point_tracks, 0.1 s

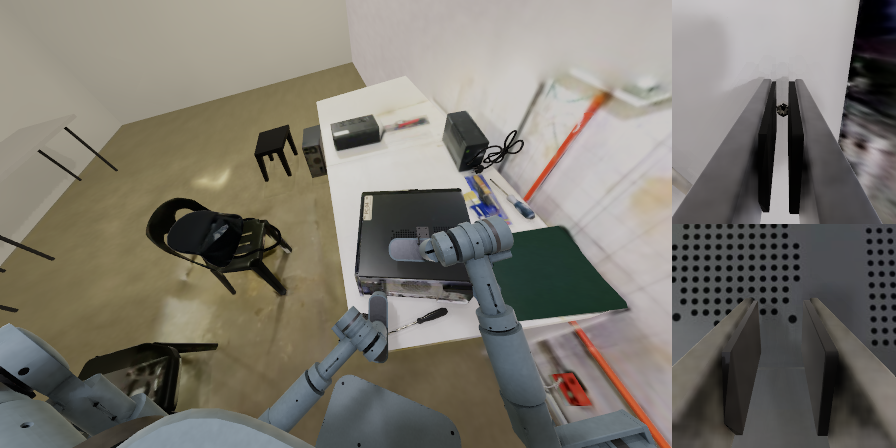R 229 75 638, 22 12 97, 97 0 -22, 21. L 143 285 732, 22 16 96, 3 -99 15, 5. Base. Head 23 54. Camera 794, -18 -60 -78
0: (424.7, 250.3, 0.522)
1: (410.5, 250.6, 0.642)
2: (426.0, 251.0, 0.633)
10: (379.0, 322.6, 0.616)
11: (380.5, 308.7, 0.734)
12: (380.5, 317.0, 0.730)
base: (0.000, 0.000, 0.000)
head: (0.400, 0.950)

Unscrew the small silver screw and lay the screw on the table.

0: (424.7, 250.3, 0.522)
1: (410.5, 250.6, 0.642)
2: (425.9, 251.0, 0.633)
10: (379.1, 323.3, 0.621)
11: (380.6, 310.3, 0.738)
12: (380.6, 316.8, 0.735)
head: (0.397, 0.947)
